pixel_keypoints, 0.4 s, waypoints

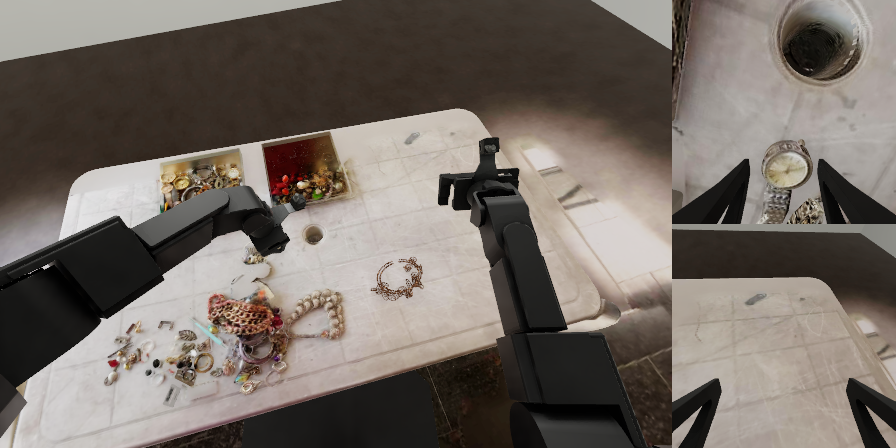R 282 -102 639, 7 -50 86, 99 -6 -11, 99. L -144 39 702, 13 41 90, 53 74 -41, 52. Base. Camera 650, 1 -50 -87

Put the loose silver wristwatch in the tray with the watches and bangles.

R651466500 L421496508447546505433509509 B500500500
